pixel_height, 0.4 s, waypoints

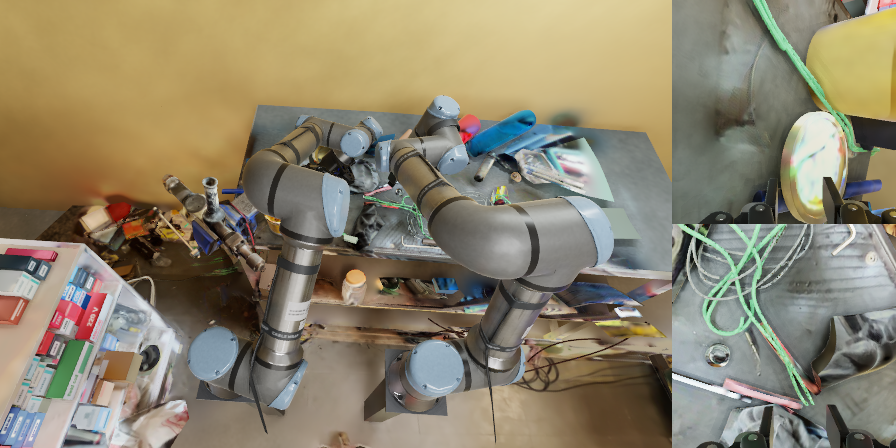R 212 944 731, -25 97 0, -65 -17 -74, 39. L -80 1040 770, -69 67 -26, -63 -74 -23, 35. Camera 1088, 2 86 51, 100 -2 0

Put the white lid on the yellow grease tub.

R422185107510431474499 L306188043499507503499
